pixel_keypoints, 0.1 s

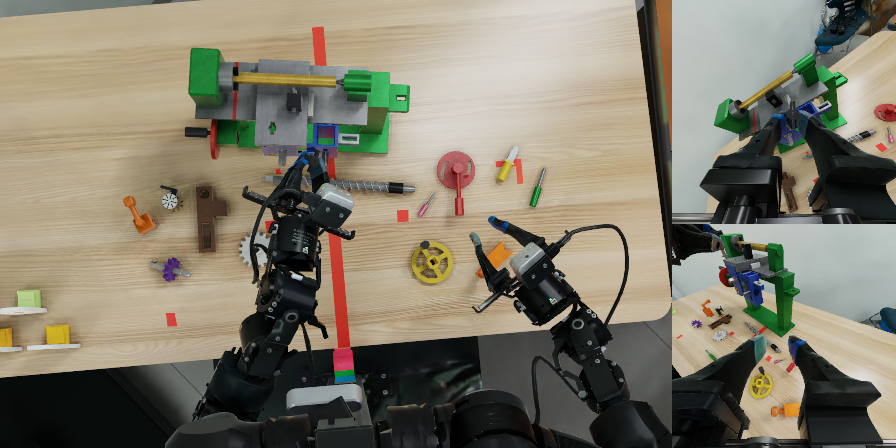R 207 6 1248, -61 -72 32, 77 -63 6, 26. L -34 -86 1186, 14 -90 41, 82 34 46, 13. Camera 1470, 0 -8 -100

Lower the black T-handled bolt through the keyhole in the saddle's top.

R704602500633524500660490500 L451506492468389492455383499
